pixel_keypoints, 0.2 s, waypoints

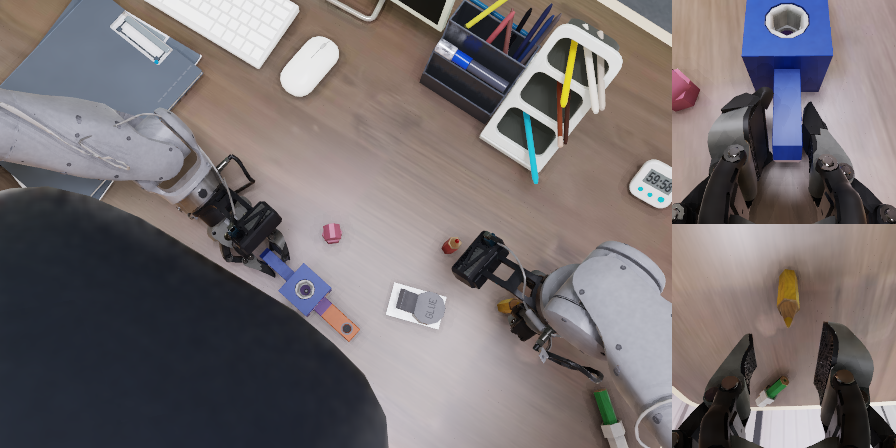R 262 114 851, -2 16 99, 65 -75 14, 45. L -92 60 946, 66 66 36, -67 73 -13, 19. Camera 967, 0 -18 -98

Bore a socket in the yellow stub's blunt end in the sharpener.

R716611501680655499692582502 L384480500435566501445551499
